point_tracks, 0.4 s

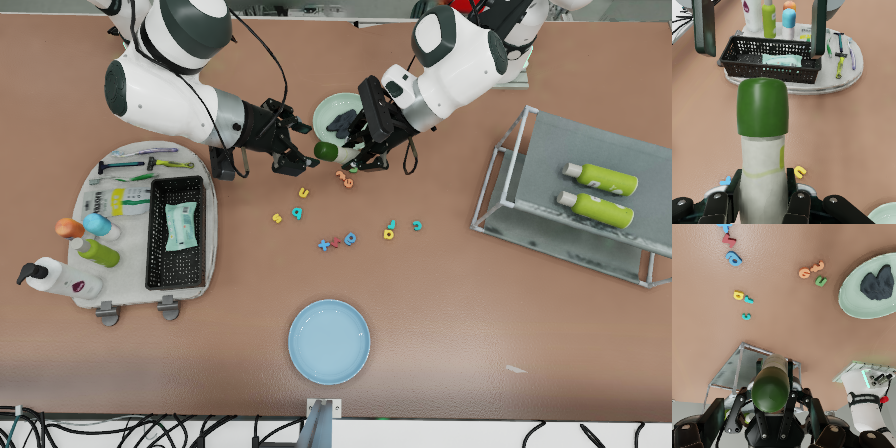R -48 -151 780, 69 9 72, -21 -92 32, 73. L 21 -141 858, -69 37 62, -22 -92 31, 38. Camera 1035, 1 -33 -95
0: (260.7, 130.8, 0.694)
1: (316.2, 167.7, 0.766)
2: (306.9, 126.2, 0.795)
10: (389.1, 128.9, 0.783)
11: (342.7, 146.5, 0.867)
12: (348.9, 170.1, 0.849)

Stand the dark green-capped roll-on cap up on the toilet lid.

0: (267.2, 131.6, 0.704)
1: (321.5, 168.0, 0.775)
2: (311.9, 127.1, 0.805)
10: (389.1, 128.9, 0.783)
11: (344.7, 154.0, 0.861)
12: (346.8, 162.3, 0.855)
